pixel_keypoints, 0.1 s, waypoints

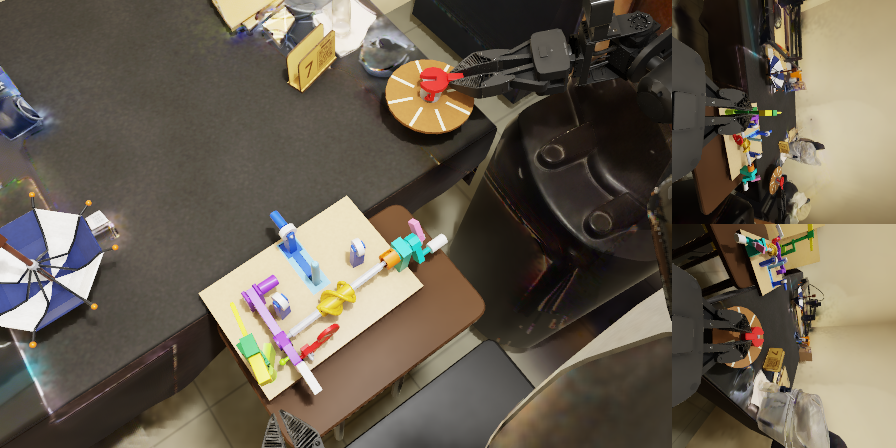R 190 -229 862, -96 11 25, 1 -91 42, 13. L -57 204 559, -41 -66 63, 91 -37 19, 4. Camera 787, 0 -42 -91

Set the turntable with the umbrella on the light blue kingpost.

R699259497619287499619271493 L491910500454788498437801500
